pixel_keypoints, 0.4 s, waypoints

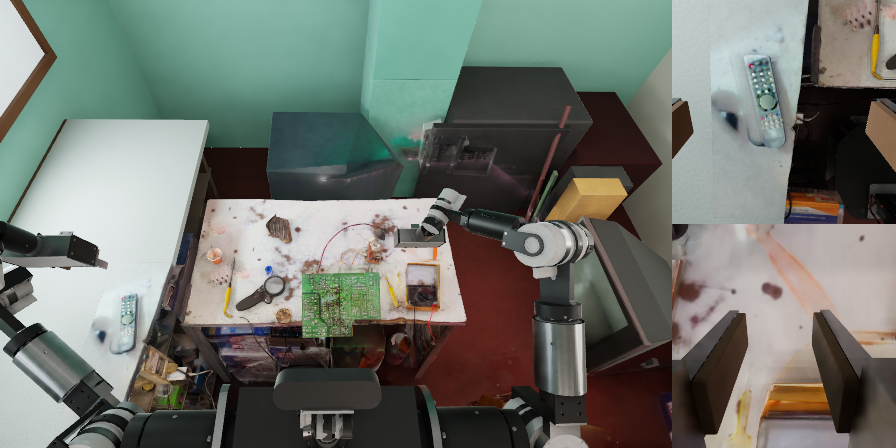R 252 72 1313, -1 23 97, 100 0 1, 27. L -566 93 879, -3 31 95, 100 -1 3, 74. Camera 1212, 2 -56 -83

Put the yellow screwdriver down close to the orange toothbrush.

R569587450550596450567590457
